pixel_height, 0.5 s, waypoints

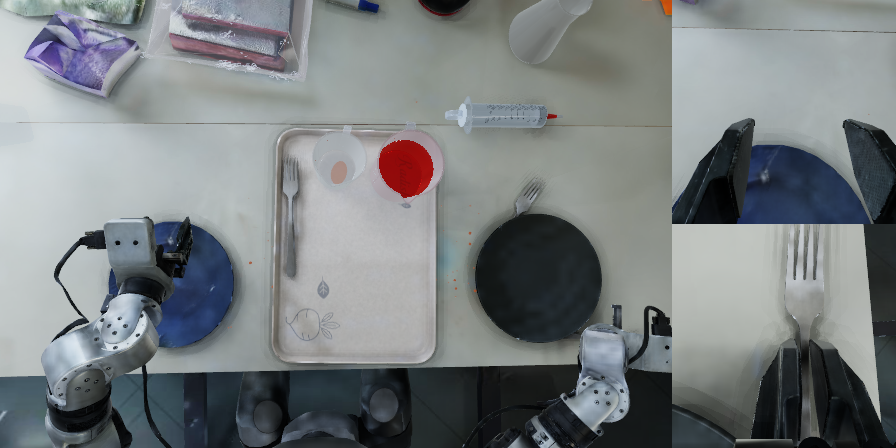R 479 709 -149, 58 81 -5, -6 -2 -100, 5. L -205 615 33, 1 65 76, 100 -1 -1, 49. Camera 722, 5 100 5, 100 -5 0

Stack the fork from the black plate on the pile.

R608345060509476490495 L165224108500500500501
